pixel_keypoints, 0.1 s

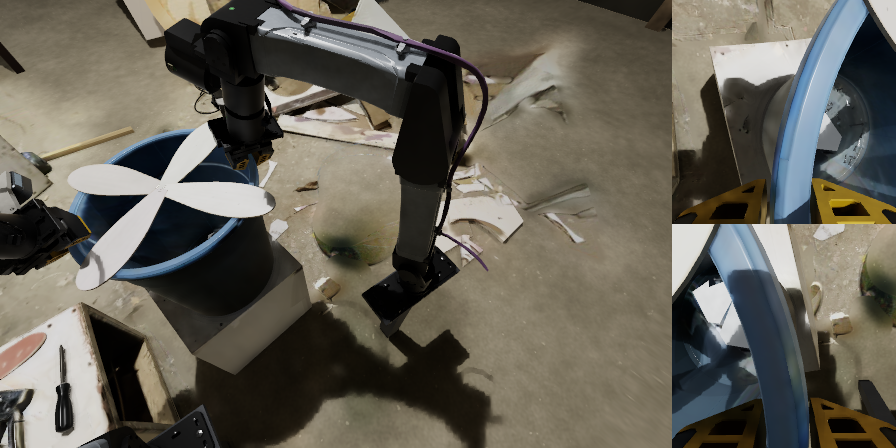R -160 -115 568, -20 44 88, 85 -36 38, 16. L -410 22 488, 3 7 100, 78 -63 2, 16. Camera 697, -1 -55 -84

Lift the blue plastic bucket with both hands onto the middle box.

R399326518397394525407390514 L145512487237504490228516492
